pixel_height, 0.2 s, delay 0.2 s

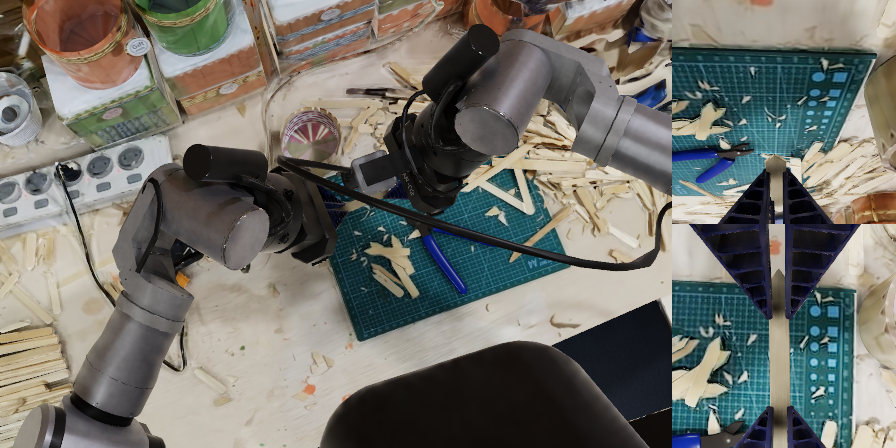R 65 1042 257, -42 89 -18, -39 0 92, 10. L 4 1042 231, 45 87 19, -39 0 92, 10. Camera 1119, 0 98 20, 100 0 0

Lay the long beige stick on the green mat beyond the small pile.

R387191075500500500522 L339210076500500500490
